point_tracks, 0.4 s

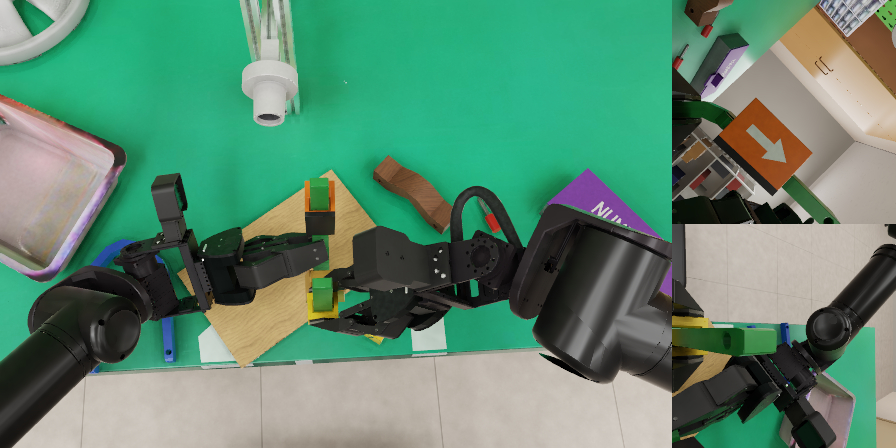R -12 93 770, -78 24 58, -4 -94 34, 30. L -24 31 855, 97 -22 -6, 4 42 -91, 12. Camera 978, 0 -33 -94
0: (415.7, 286.7, 0.700)
1: (326.0, 328.9, 0.762)
2: (324.6, 285.4, 0.778)
10: (223.8, 269.6, 0.863)
11: (316.9, 254.5, 0.841)
12: (316.7, 242.9, 0.870)

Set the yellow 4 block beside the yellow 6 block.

0: (417.8, 283.8, 0.688)
1: (326.6, 321.0, 0.752)
2: (325.6, 289.0, 0.764)
10: (223.9, 269.7, 0.863)
11: (316.9, 252.3, 0.846)
12: (316.8, 245.1, 0.864)
